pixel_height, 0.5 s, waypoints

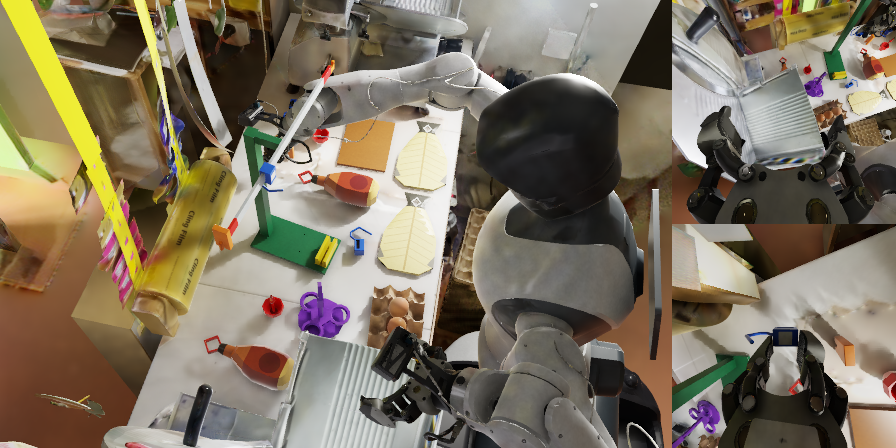R -170 1268 1030, -54 84 3, 42 24 87, 35. L 77 936 343, -70 58 42, 50 -2 87, 121. Camera 1335, 0 84 55, 100 -1 0

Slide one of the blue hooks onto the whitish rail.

R288143106550468528486
